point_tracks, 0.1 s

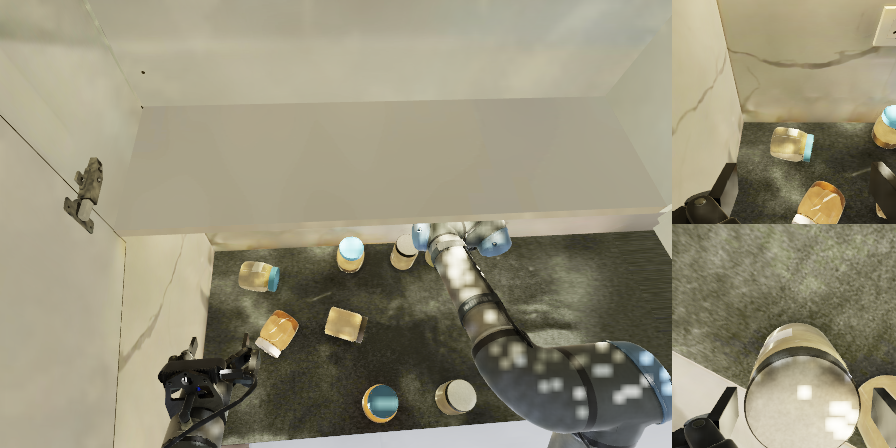R 346 65 1144, -3 52 86, -83 47 -31, 87. L -211 211 670, -9 -43 90, 100 -5 7, 87. Camera 1109, 3 -51 -86
0: (458.1, 225.1, 1.042)
1: (458.1, 236.5, 1.161)
2: (433.2, 253.0, 1.128)
10: (206.6, 394.0, 0.562)
11: (251.0, 336.2, 0.674)
12: (191.9, 340.7, 0.666)

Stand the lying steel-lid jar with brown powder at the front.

0: (456.1, 232.8, 1.001)
1: (450.6, 242.5, 1.126)
2: (427.8, 261.2, 1.081)
